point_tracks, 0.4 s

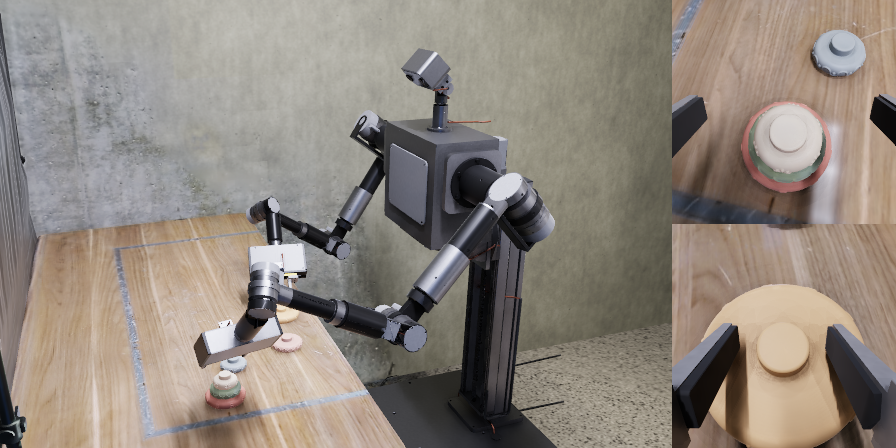R -145 212 1793, 12 90 -42, -98 6 -16, 42. L -233 280 1411, -36 45 82, 86 -17 48, 82. Base. Head 0 46. Camera 849, 0 -94 -34
0: (277.1, 262.3, 1.843)
1: (292.8, 303.2, 1.798)
2: (269.4, 305.0, 1.788)
10: (238.1, 340.1, 1.313)
11: (246.8, 351.6, 1.435)
12: (200.7, 364.8, 1.387)
base: (0.000, 0.000, 0.000)
head: (0.000, 0.800)

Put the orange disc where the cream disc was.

0: (277.0, 262.5, 1.843)
1: (284.8, 304.0, 1.794)
2: (277.3, 304.6, 1.791)
head: (0.000, 0.798)
